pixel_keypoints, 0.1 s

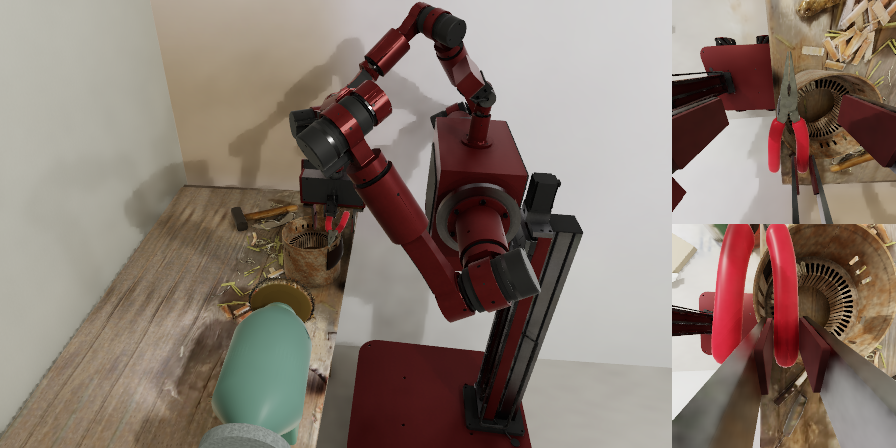R -16 -32 1306, -4 97 24, -100 -6 7, 19. L -5 1 1202, 0 81 59, -99 -8 12, 92. Camera 888, 0 -83 -56

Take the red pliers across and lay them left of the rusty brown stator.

R496418500498483501490482499 L498441500477498500520503500
